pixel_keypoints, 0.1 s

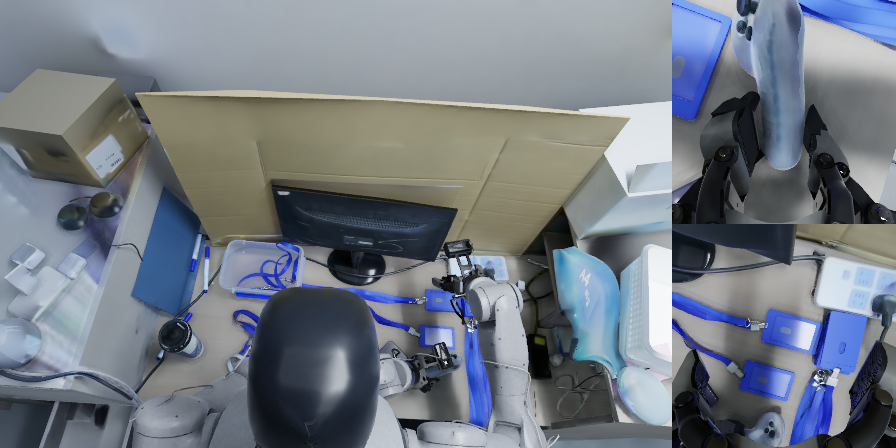R 334 148 1202, -11 -12 99, 98 -17 9, 121. L 283 435 1241, 67 20 71, 27 83 -49, 33. Camera 1338, 1 -47 -88

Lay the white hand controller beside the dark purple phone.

L574722483597723490595713478
